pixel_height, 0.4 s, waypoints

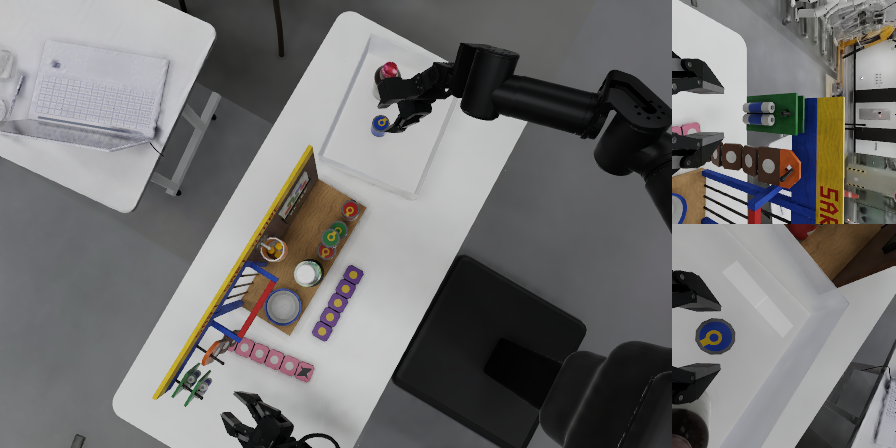R 128 1066 361, -49 86 -12, -25 -1 97, 53. L -197 925 -277, -77 45 45, 51 -1 86, 40. Camera 1151, 0 100 9, 100 0 0

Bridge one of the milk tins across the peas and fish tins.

R381124044500500499499 L235407225500500500501
